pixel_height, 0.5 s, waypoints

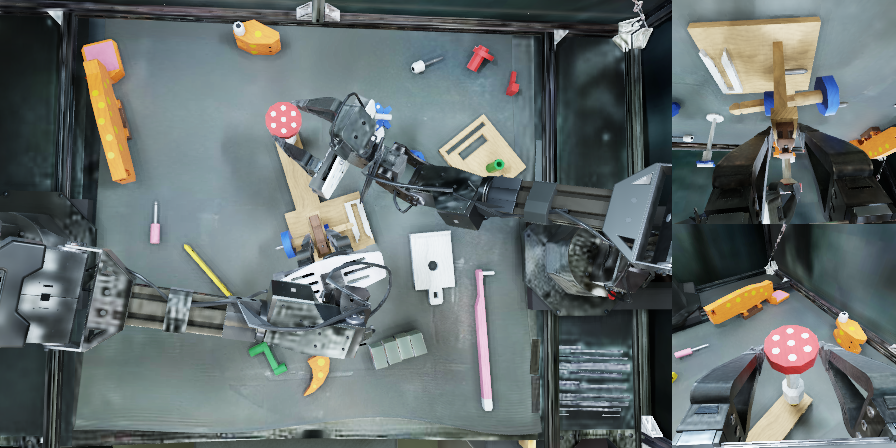R -29 691 186, -86 23 45, 47 5 88, 51. L 19 732 17, -13 87 47, -96 1 -29, 22. Camera 846, 6 100 5, 100 -6 0

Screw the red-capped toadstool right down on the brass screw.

R289125146500500500459 L319236107501499502478
